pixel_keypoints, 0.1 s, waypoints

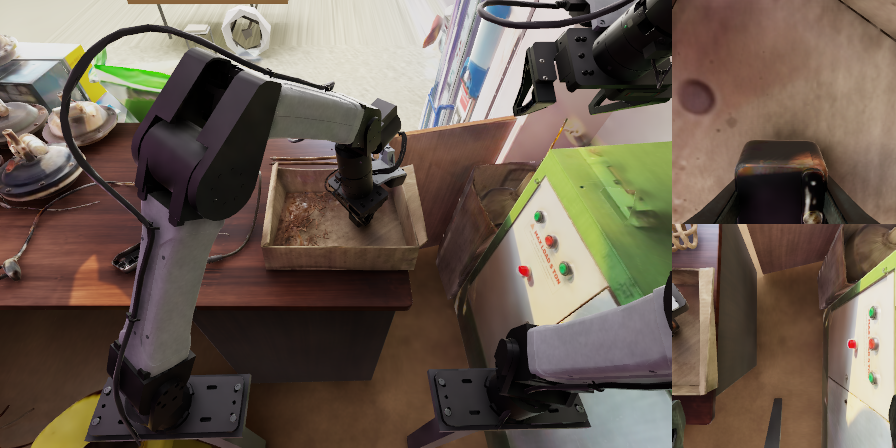R 281 -150 417, -4 20 98, 100 -3 4, 98. L 49 -20 679, 12 54 83, 61 62 -49, 35. Camera 550, 1 -62 -78

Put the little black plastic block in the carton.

R813212500 L521432503528494515522485490
